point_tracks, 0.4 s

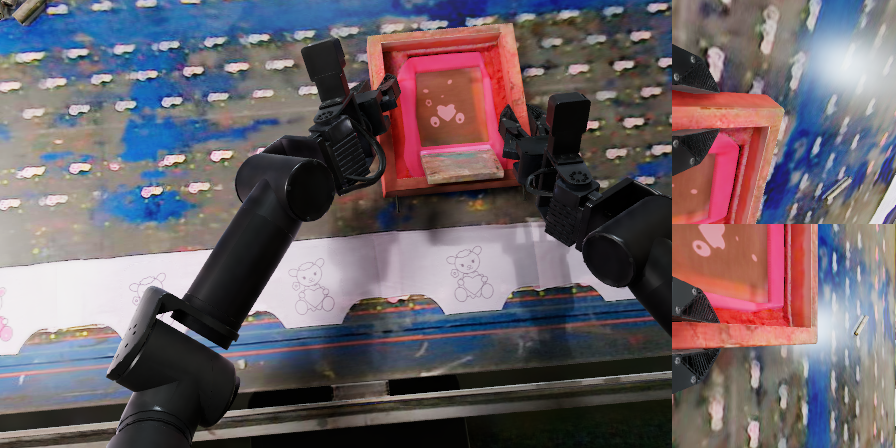R 294 -179 1020, -6 -62 78, 100 -9 1, 21. L 68 -224 1022, 26 -51 82, 91 -16 -39, 33. Camera 994, 0 -19 -98
0: (540.6, 153.6, 0.926)
1: (504.5, 115.1, 1.020)
2: (529.7, 112.9, 1.020)
10: (360.5, 113.0, 0.924)
11: (392.7, 82.1, 1.012)
12: (362.6, 90.1, 1.032)

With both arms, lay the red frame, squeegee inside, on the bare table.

0: (541.8, 152.3, 0.929)
1: (512.5, 112.9, 1.021)
2: (524.7, 111.9, 1.022)
10: (361.9, 113.0, 0.925)
11: (391.1, 82.9, 1.015)
12: (367.3, 89.2, 1.031)
